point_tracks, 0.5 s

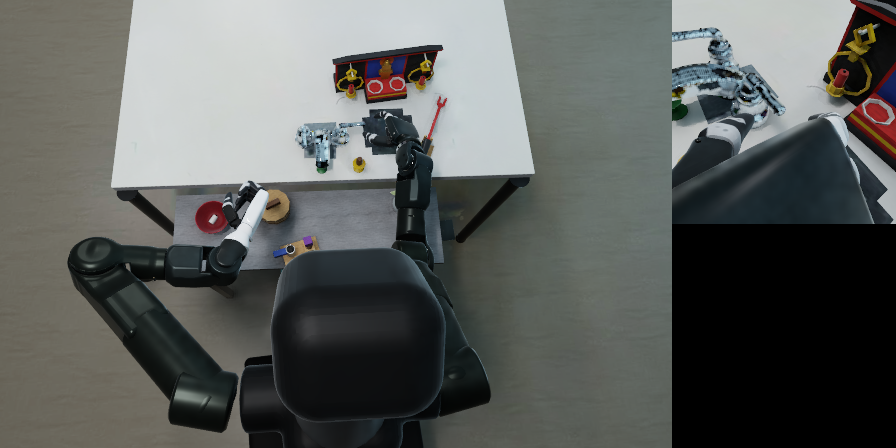R 95 -268 1232, -70 -34 63, 53 -84 13, 47, tips -29 49 208, -22 111 202, -28 70 135, -50 80 129, -71 91 124. L -230 -80 1080, -36 -61 70, 93 -31 22, 35, tips 11 56 214, 6 110 210, 19 64 148, 41 72 143, 64 83 142. Camera 1188, 0 -30 -95
0: (406.3, 134.6, 1.157)
1: (364.6, 135.0, 1.228)
2: (377.3, 115.0, 1.236)
3: (-0.029, 0.049, 0.208)
4: (-0.022, 0.111, 0.202)
5: (-0.028, 0.070, 0.135)
6: (-0.050, 0.080, 0.129)
7: (-0.071, 0.091, 0.124)
10: (251.1, 221.2, 0.995)
11: (250.5, 187.1, 1.085)
12: (228.1, 193.8, 1.074)
13: (0.011, 0.056, 0.214)
14: (0.006, 0.110, 0.210)
15: (0.019, 0.064, 0.148)
16: (0.041, 0.072, 0.143)
17: (0.064, 0.083, 0.142)

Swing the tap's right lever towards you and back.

0: (399.7, 133.3, 1.169)
1: (359.2, 133.2, 1.240)
2: (371.3, 114.4, 1.249)
10: (251.1, 221.2, 0.995)
11: (251.1, 186.9, 1.086)
12: (227.4, 194.0, 1.073)
13: (0.012, 0.057, 0.214)
